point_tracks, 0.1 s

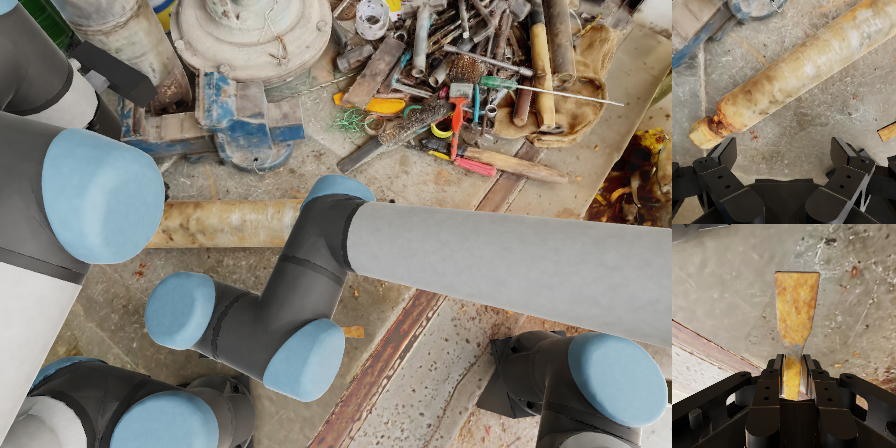R -56 179 630, 35 33 88, -1 -94 35, 17. L -274 -58 516, -1 36 93, 84 51 -19, 85. Camera 767, -1 -35 -94
0: (265.3, 323.9, 0.525)
1: (302.1, 342.4, 0.624)
2: (302.5, 319.3, 0.637)
10: (82.1, 130.1, 0.404)
11: (165.3, 200.8, 0.507)
12: (108.6, 163.4, 0.526)

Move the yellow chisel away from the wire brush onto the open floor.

0: (268.2, 325.1, 0.548)
1: (303.2, 337.4, 0.650)
2: (303.4, 325.5, 0.657)
10: (82.1, 130.2, 0.404)
11: (165.3, 200.9, 0.507)
12: (108.6, 163.5, 0.526)
